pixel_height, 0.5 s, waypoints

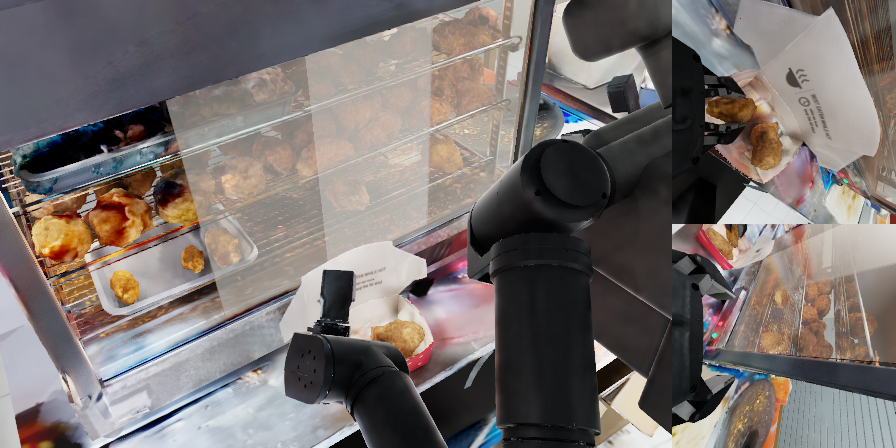R 321 599 902, -77 34 54, 57 0 82, 106. L -38 794 640, 12 77 63, 98 0 -18, 40. Camera 851, -5 62 78, 100 7 0

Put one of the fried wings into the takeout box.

R544158251500500500501 L348358057499501500518
